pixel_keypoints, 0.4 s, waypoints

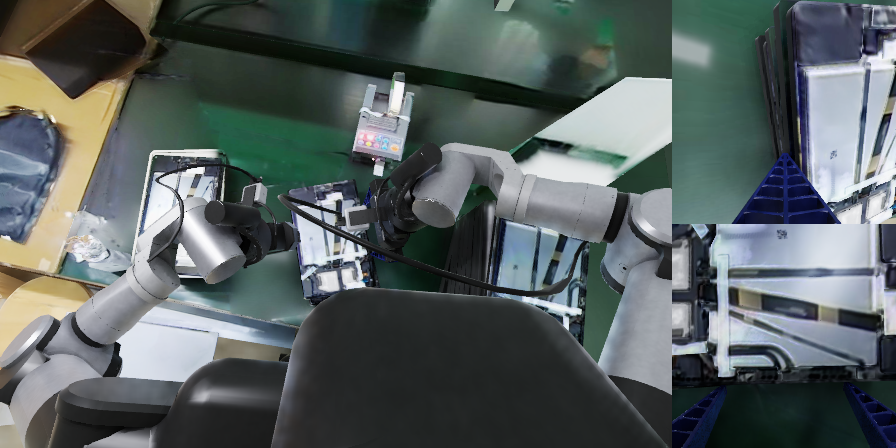R 72 13 835, -40 28 87, -17 -96 23, 103. L -97 39 832, 34 2 94, 92 -19 -33, 0. Camera 895, 0 -24 -97

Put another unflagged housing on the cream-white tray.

R557483485530550485519468484 L431526489466522487458525488
